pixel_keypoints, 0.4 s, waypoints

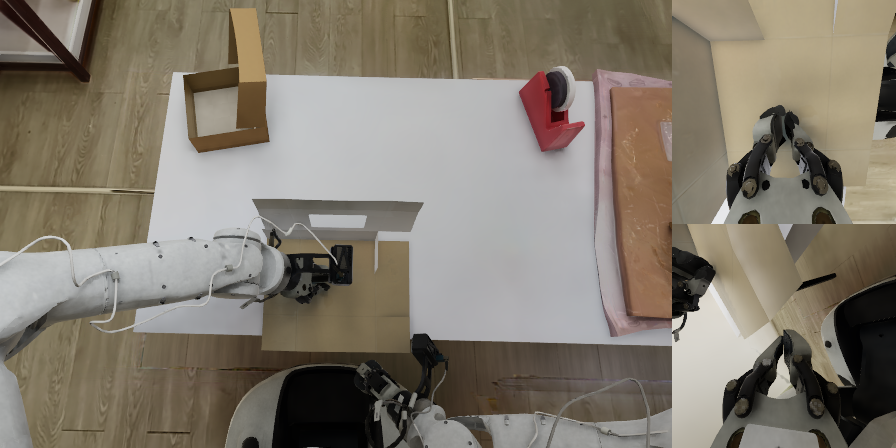R 50 283 848, -54 -30 78, 49 64 59, 0. L -26 118 866, 54 23 81, -1 96 -27, 0. Camera 881, 0 -28 -96

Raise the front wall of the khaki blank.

R566755507523695506528702506 L450578499487598499487583499
